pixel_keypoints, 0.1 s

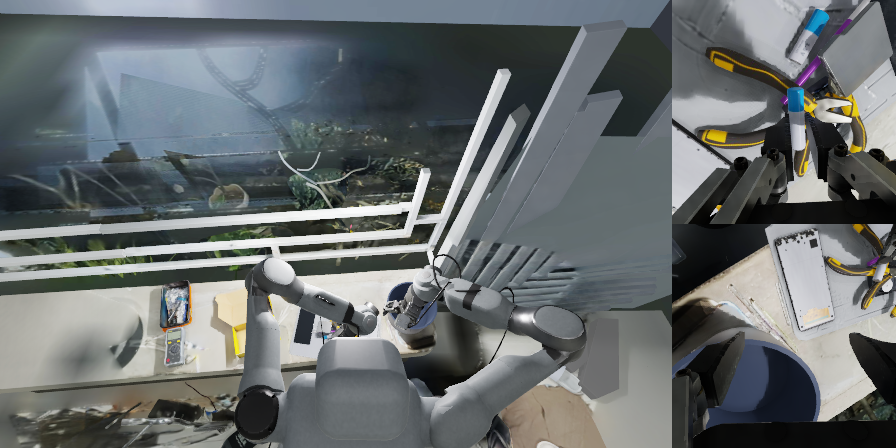R 212 355 1320, -25 54 80, -89 -46 4, 80. L 26 416 1432, -18 33 93, -72 -68 10, 12. Camera 1470, 1 -56 -83

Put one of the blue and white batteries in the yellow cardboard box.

R570626500570653500544632500 L513650496505651496508656497
